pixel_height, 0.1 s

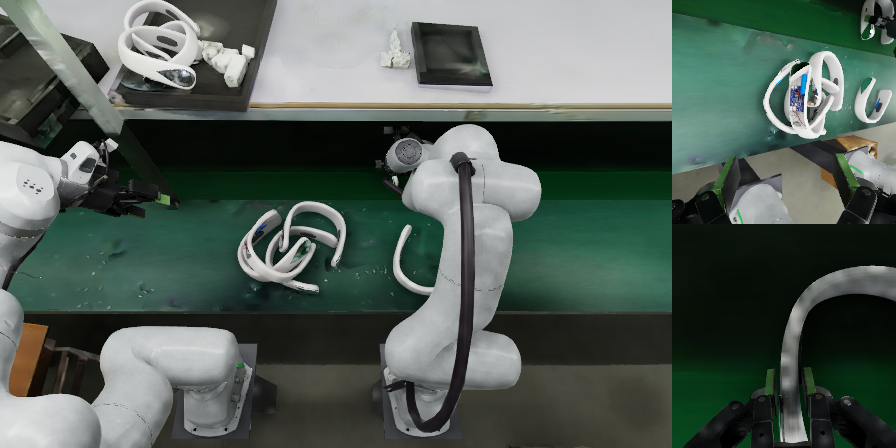R 200 1083 787, 2 86 51, 100 -4 4, 28. L -423 764 435, 51 83 21, 84 -53 5, 88. Camera 1116, 0 89 46, 100 0 0

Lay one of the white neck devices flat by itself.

R392166033499501501530 L157207352500500500500
